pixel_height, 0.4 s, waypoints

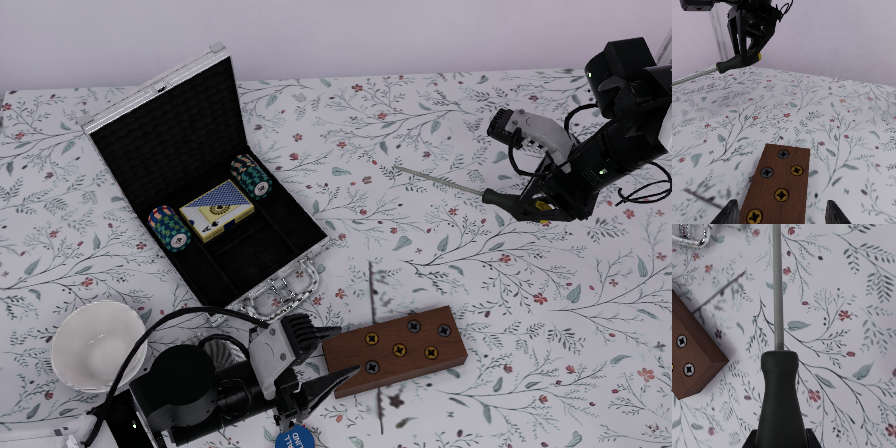R 221 673 407, -54 84 0, 45 29 84, 26. L -11 661 216, 90 17 41, 41 1 -91, 45. Camera 811, -2 87 50, 100 2 0

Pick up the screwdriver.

R516224194448556516474 L389360137502501499501
